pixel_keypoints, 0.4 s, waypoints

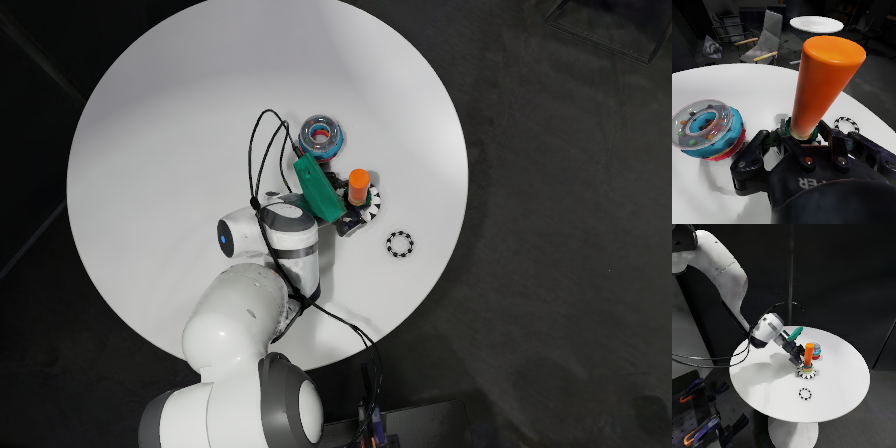R 47 -62 1265, 70 -26 66, 51 84 -21, 61. Camera 1294, -1 -22 -98

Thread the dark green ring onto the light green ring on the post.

R481478515516443510527466517
